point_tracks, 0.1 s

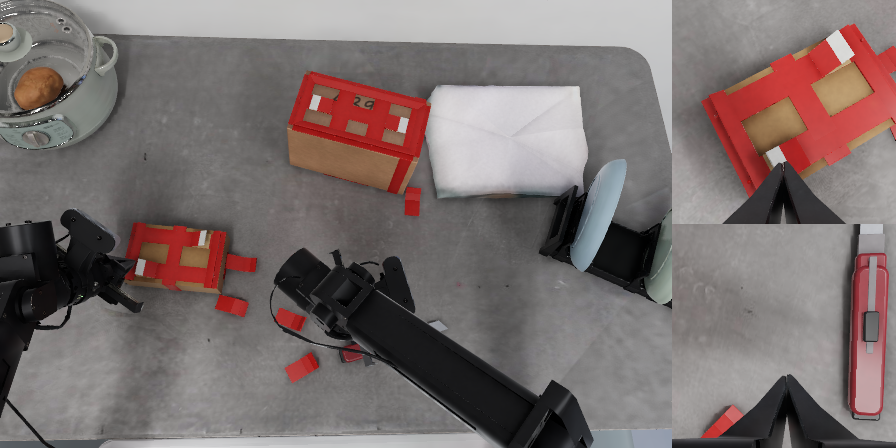R 37 130 795, 20 13 97, 28 94 -19, 0. L -322 64 775, 26 -13 96, 83 53 -16, 0. Camera 880, 5 -32 -95
0: (345.6, 308.1, 0.679)
1: (357.5, 299.9, 0.797)
2: (361.1, 312.1, 0.793)
10: (68.0, 283.9, 0.660)
11: (132.9, 268.8, 0.774)
12: (123.0, 261.7, 0.777)

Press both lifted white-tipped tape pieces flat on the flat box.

0: (328.1, 298.0, 0.676)
1: (333.0, 290.0, 0.796)
2: (336.7, 302.2, 0.794)
10: (68.0, 283.8, 0.660)
11: (133.0, 268.8, 0.774)
12: (123.1, 261.7, 0.777)
